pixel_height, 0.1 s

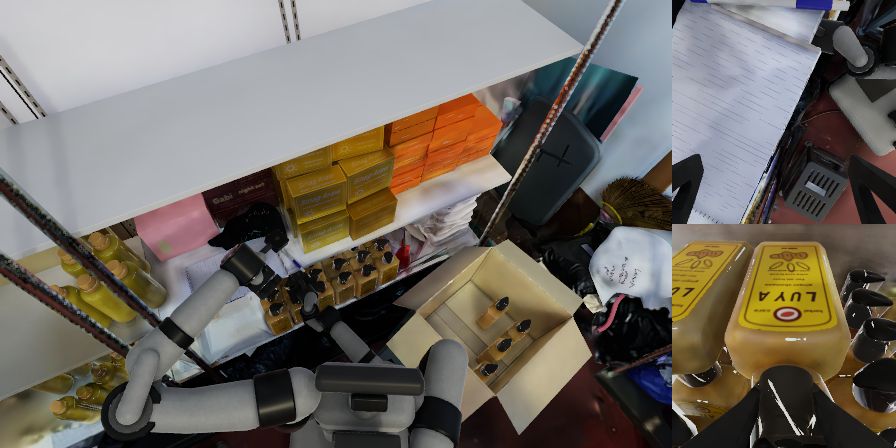R -153 1216 567, -52 34 78, 83 0 55, 25. L -197 888 417, 1 96 28, 74 19 -65, 89. Camera 1441, 0 84 54, 100 0 0

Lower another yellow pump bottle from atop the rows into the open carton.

R294271242500498513475 L258274552500500500500
